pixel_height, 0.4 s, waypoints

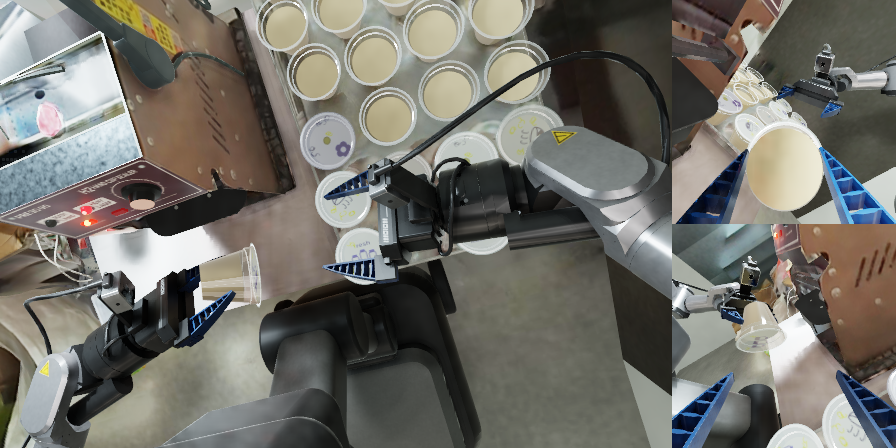R -106 504 -43, -95 23 -21, -9 44 89, 100. L -272 506 -118, 81 8 58, 47 -67 -57, 69. Camera 719, -20 98 -7, 98 20 0

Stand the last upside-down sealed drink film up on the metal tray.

R342248235459527530501 L252270252510498470459
